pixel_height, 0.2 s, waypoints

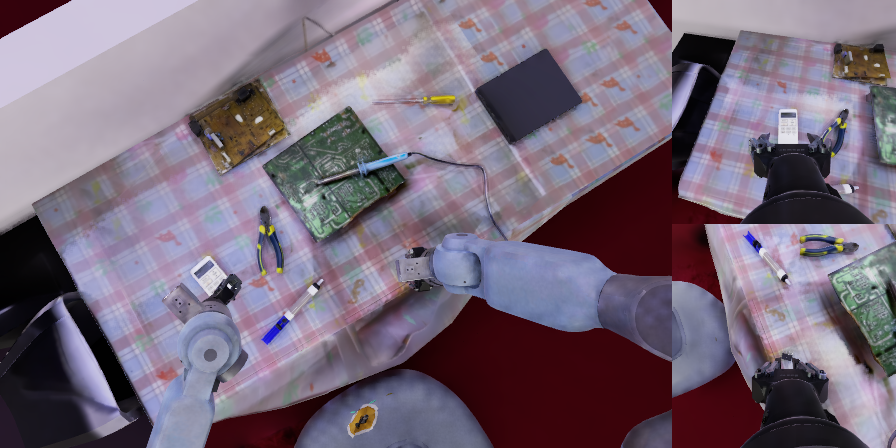R 169 1071 25, -17 99 -3, -12 1 99, 25. L -254 1004 -19, -22 94 26, 75 0 66, 88. Camera 1089, 1 99 13, 100 -1 0

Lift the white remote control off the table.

R404268052501500501475 L213289076500500500498
